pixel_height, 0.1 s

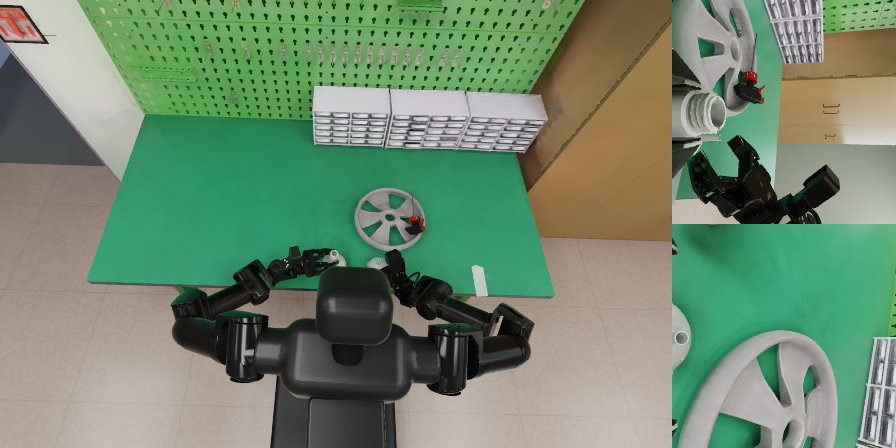R 196 1335 566, -33 57 76, 92 0 40, 106. L 21 1261 549, 94 10 31, 31 1 -95, 35. Camera 1397, 2 88 48, 100 -2 0

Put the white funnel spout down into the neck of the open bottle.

R379262057503499502501 L334258135500500501465
